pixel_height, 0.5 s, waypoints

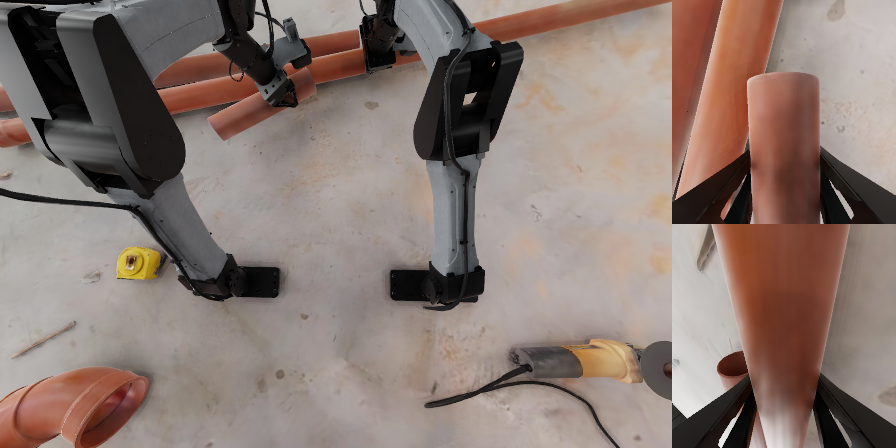R 88 504 529, -10 91 41, 20 42 -89, 52. L -121 479 404, 35 92 18, 49 -2 -87, 53. Camera 549, -1 99 16, 100 1 0

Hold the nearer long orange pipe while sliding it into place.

R374058048501501500459 L284097070500502500460
